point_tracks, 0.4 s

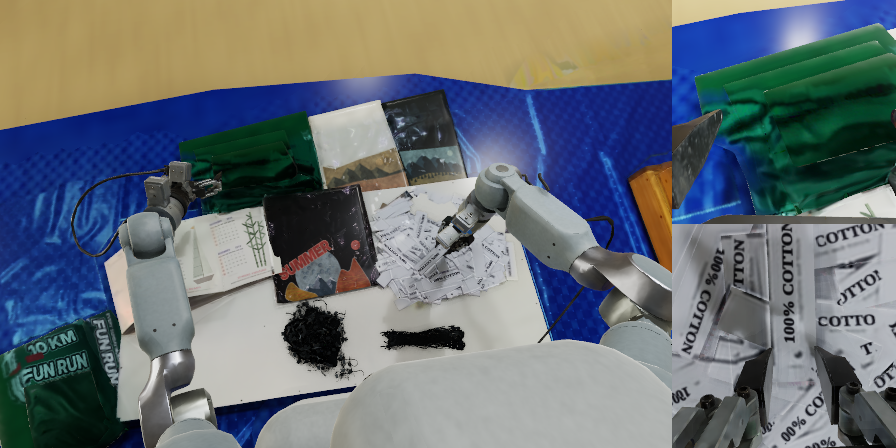R 294 72 1175, -22 52 83, -67 -69 26, 29. L -345 -138 1087, 11 -55 83, 99 10 -7, 101. Camera 1190, 0 -35 -94
0: (461.0, 227.7, 1.075)
1: (447.7, 256.0, 1.168)
2: (434.7, 243.4, 1.181)
10: (183.3, 193.1, 0.988)
11: (225.4, 172.7, 1.083)
12: (179.8, 168.4, 1.091)

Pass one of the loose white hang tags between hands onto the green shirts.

0: (461.3, 226.8, 1.067)
1: (446.9, 254.7, 1.160)
2: (435.4, 243.6, 1.172)
10: (183.5, 195.9, 0.984)
11: (226.7, 176.6, 1.079)
12: (181.5, 170.6, 1.089)
